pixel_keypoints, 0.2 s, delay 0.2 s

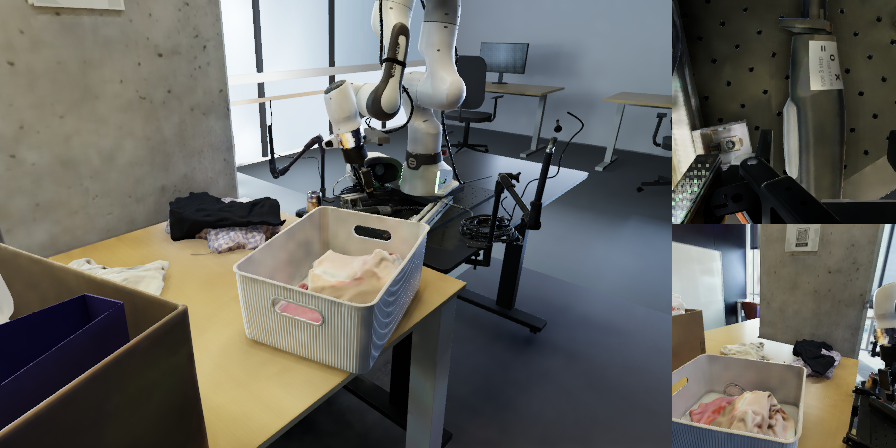R 98 -99 1414, 30 84 45, 25 39 -89, 74. Camera 565, 0 -92 -40

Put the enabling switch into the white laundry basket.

R527413510532457506541470513
